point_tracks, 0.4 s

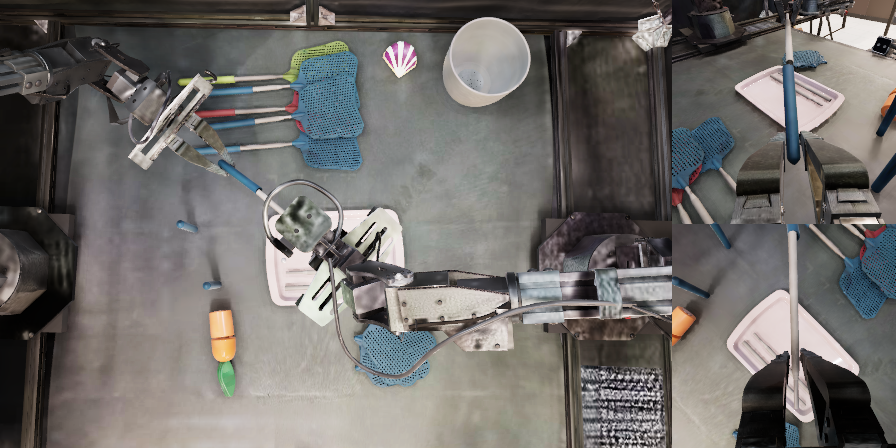R -16 31 691, -36 -19 91, 65 -76 9, 7. L -161 -85 752, 73 64 23, -64 76 -10, 11. Camera 854, 4 -10 -99
0: (360.1, 272.4, 0.581)
1: (317.7, 255.1, 0.689)
2: (330.8, 239.7, 0.692)
10: (159.1, 108.7, 0.724)
11: (218.7, 173.9, 0.750)
12: (232.8, 157.8, 0.753)

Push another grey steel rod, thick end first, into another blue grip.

0: (360.1, 272.4, 0.581)
1: (319.4, 253.1, 0.690)
2: (329.1, 241.7, 0.692)
10: (157.8, 107.7, 0.715)
11: (220.6, 170.8, 0.742)
12: (229.8, 160.4, 0.744)
